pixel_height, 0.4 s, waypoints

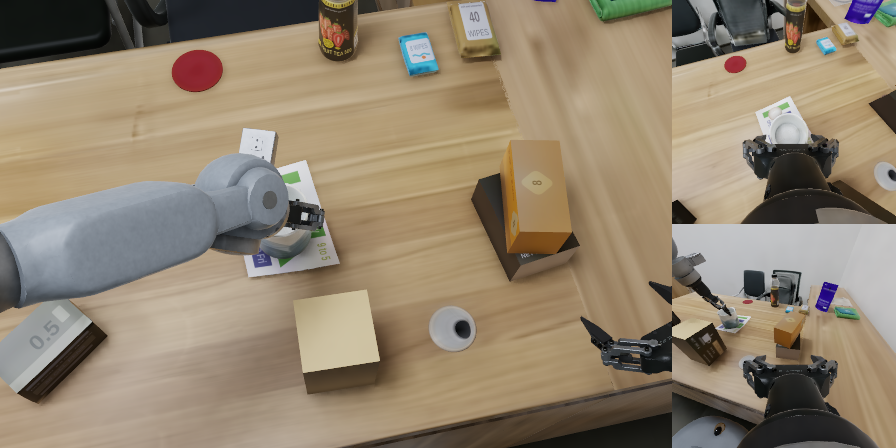R 358 838 271, -34 59 74, 90 -4 44, 102. L -86 922 431, 6 92 38, 99 0 -15, 102. Camera 1013, 0 91 41, 100 0 0

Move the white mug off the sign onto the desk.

L279217071501499500486
